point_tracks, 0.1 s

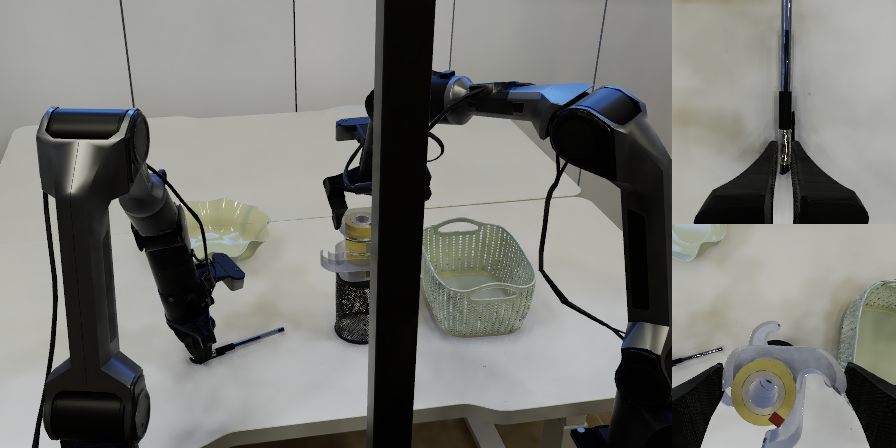R 50 -15 1195, -12 63 76, 96 -11 24, 93. L -194 182 1202, 15 82 55, 51 41 -75, 10. Camera 737, 0 -89 -47
0: (384.5, 154.7, 1.103)
1: (332.7, 217.4, 1.181)
2: (407.9, 209.1, 1.208)
10: (179.8, 285.5, 1.136)
11: (204.9, 356.2, 1.191)
12: (196.8, 345.4, 1.213)

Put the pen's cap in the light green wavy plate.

0: (384.5, 154.8, 1.103)
1: (330.2, 217.7, 1.180)
2: (410.1, 209.0, 1.209)
10: (179.5, 286.6, 1.137)
11: (202.9, 355.9, 1.195)
12: (197.5, 348.7, 1.210)
